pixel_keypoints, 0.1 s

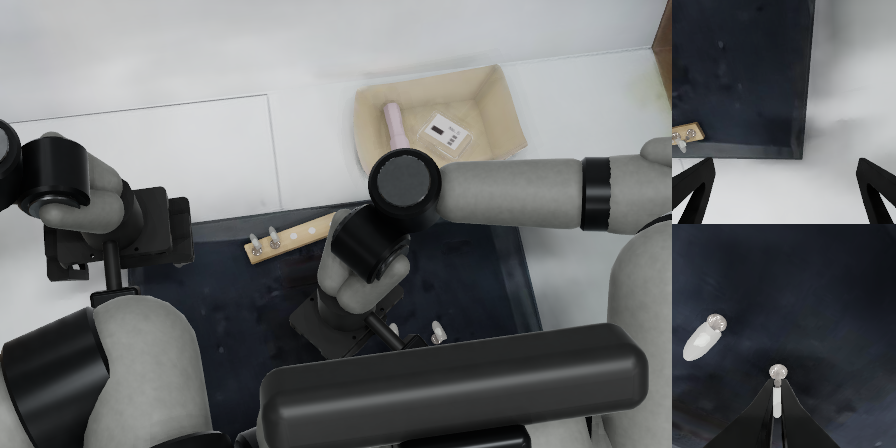R 10 118 1084, 0 44 90, -69 65 -32, 4. L -204 39 1016, 1 43 90, -99 14 -6, 89. Camera 1060, 0 -44 -90

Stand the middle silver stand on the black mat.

R510607502517661501504680502 L271479500
